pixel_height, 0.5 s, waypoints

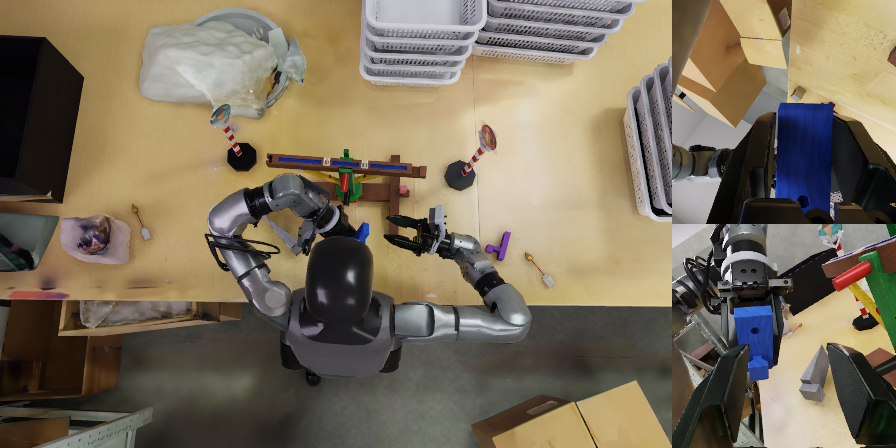R 116 1110 236, -96 -12 26, 16 51 84, 47. L 40 1127 206, 60 71 -37, 0 46 89, 30. Camera 1340, 0 98 22, 100 0 0

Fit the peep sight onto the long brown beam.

R388233236505481500501 L354243213500499500470
